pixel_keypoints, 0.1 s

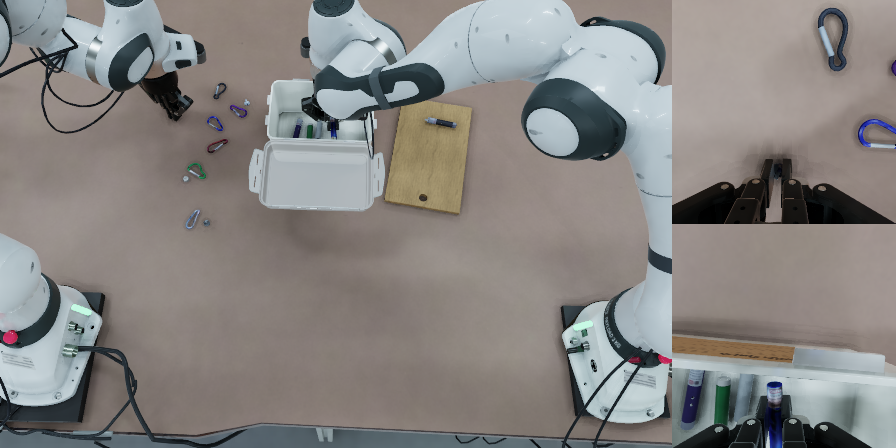R -7 -219 1288, 0 41 91, 100 -6 3, 13. L -364 -248 1325, -1 42 91, 85 48 -21, 11. Camera 1123, 1 -41 -91

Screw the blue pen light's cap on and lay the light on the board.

R501278467492332470501330471 L324271475345326478337320477
